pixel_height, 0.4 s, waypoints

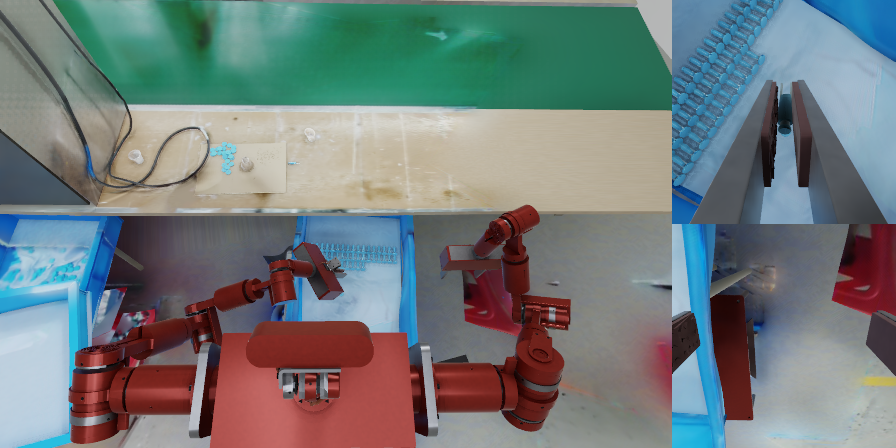R 382 1070 336, 1 100 -3, 100 -1 3, 94. L 35 1119 350, 52 83 21, 48 -8 -87, 7. Camera 1315, 2 91 42, 100 -2 0

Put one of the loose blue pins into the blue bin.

R460274245 L344300091491516504493
